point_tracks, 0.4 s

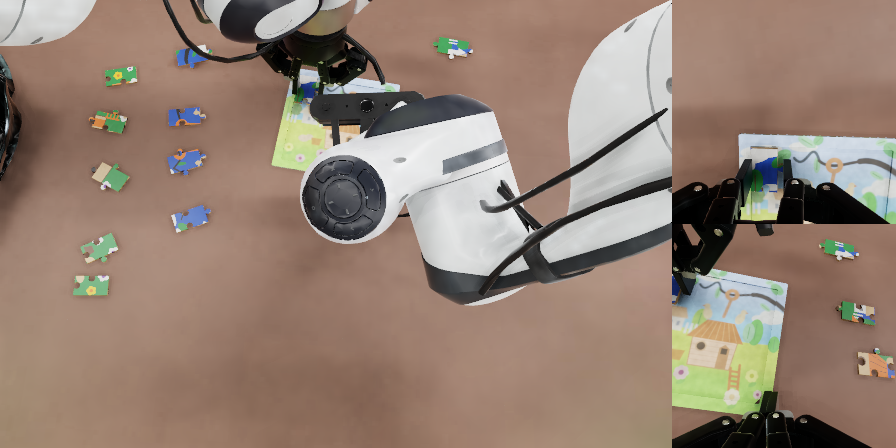R 62 -64 920, 15 -12 98, 99 -2 -15, 0. L -36 -185 960, -8 31 95, 98 19 2, 30. Camera 866, 1 -33 -94
0: (375.7, 179.4, 0.802)
1: (376.9, 173.7, 0.921)
2: (392.7, 173.3, 0.918)
10: (313.2, 33.3, 0.846)
11: (327.7, 88.0, 0.960)
12: (290.5, 80.8, 0.959)

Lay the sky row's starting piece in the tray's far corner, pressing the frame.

0: (375.8, 179.4, 0.802)
1: (376.9, 173.7, 0.921)
2: (392.7, 173.3, 0.918)
10: (313.0, 33.5, 0.846)
11: (333.0, 89.1, 0.960)
12: (284.7, 79.7, 0.959)
